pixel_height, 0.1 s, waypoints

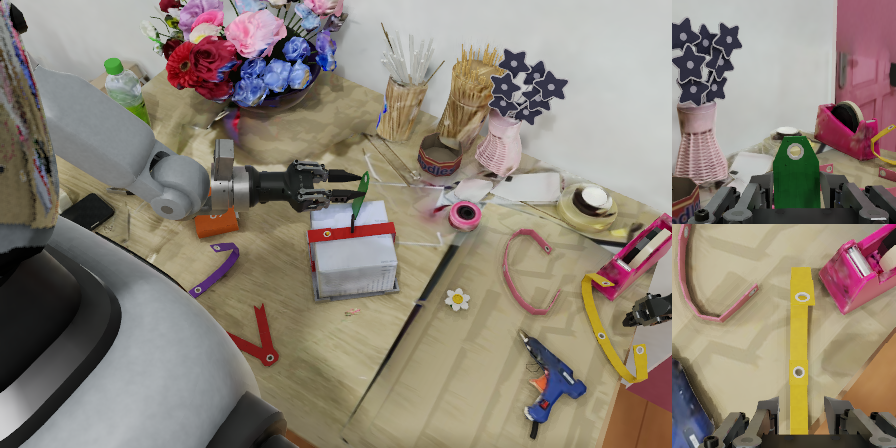R 465 734 351, -4 97 23, 99 0 14, 31. L 37 676 576, 98 15 14, 14 0 -99, 34. Camera 848, 0 81 59, 100 0 0

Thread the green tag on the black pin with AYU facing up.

R637321114500500500501 L352188168499500508497
